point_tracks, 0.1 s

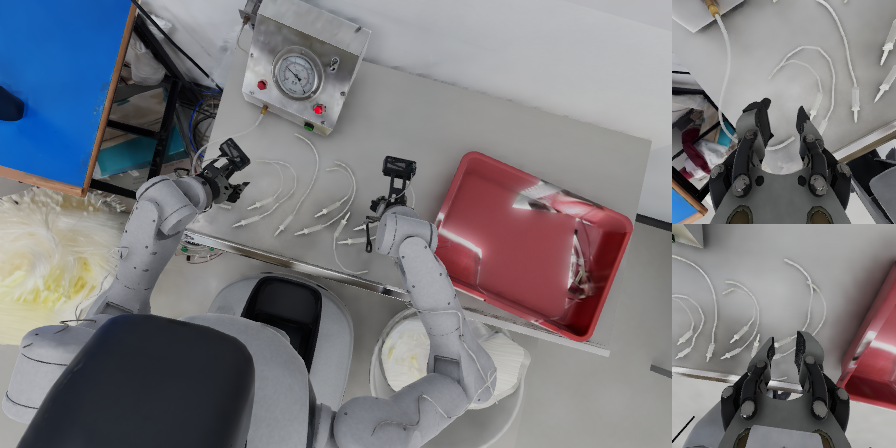R 127 -55 966, -1 -34 94, 98 18 8, 28. L -243 -114 1000, 38 -32 87, 65 76 -1, 32. Camera 1092, 0 -6 -100
0: (395.9, 217.2, 0.853)
1: (378.6, 199.5, 0.964)
2: (397.8, 203.2, 0.968)
10: (208.5, 190.4, 0.895)
11: (246.4, 186.6, 1.000)
12: (233.0, 171.1, 1.000)

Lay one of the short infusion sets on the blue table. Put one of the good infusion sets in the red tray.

0: (408.5, 204.2, 0.843)
1: (390.7, 201.8, 0.963)
2: (408.7, 207.4, 0.963)
10: (226.3, 195.9, 0.913)
11: (257.7, 200.5, 1.025)
12: (248.1, 183.5, 1.026)
